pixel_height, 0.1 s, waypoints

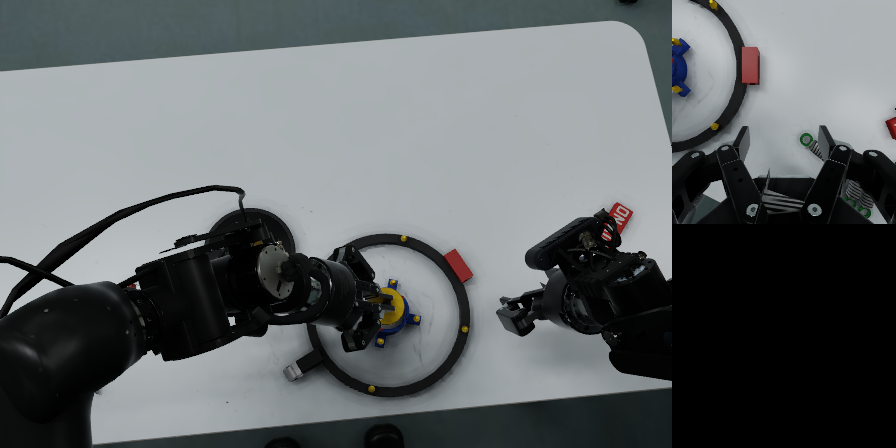R 255 972 198, -19 94 28, 84 1 53, 71. L 61 948 175, 58 81 5, -9 0 100, 11. Camera 1044, 0 96 29, 100 0 0

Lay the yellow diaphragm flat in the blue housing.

R528289072500500499501 L385306080499498498489
